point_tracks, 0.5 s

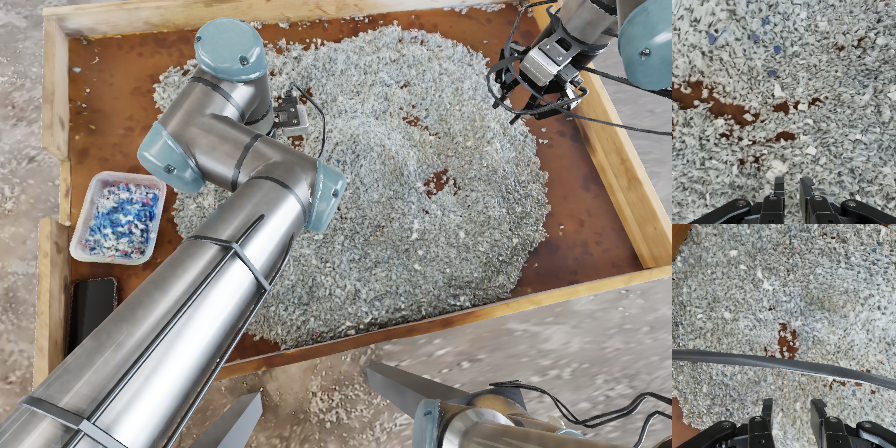R 297 -197 598, -9 30 95, -65 -74 18, 34. L -146 -103 683, -9 30 95, 20 94 -28, 16. Camera 730, 9 -31 -95
0: (557.7, 55.8, 0.484)
1: (521.0, 120.0, 0.593)
2: (497.6, 98.3, 0.603)
10: (253.3, 138.2, 0.569)
11: (262.7, 179.3, 0.678)
12: (260.0, 163.0, 0.688)

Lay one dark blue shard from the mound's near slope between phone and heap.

0: (557.8, 55.7, 0.484)
1: (521.0, 120.0, 0.593)
2: (497.7, 98.2, 0.603)
10: (311.8, 136.9, 0.641)
11: (313.3, 174.0, 0.751)
12: (307.2, 159.7, 0.760)
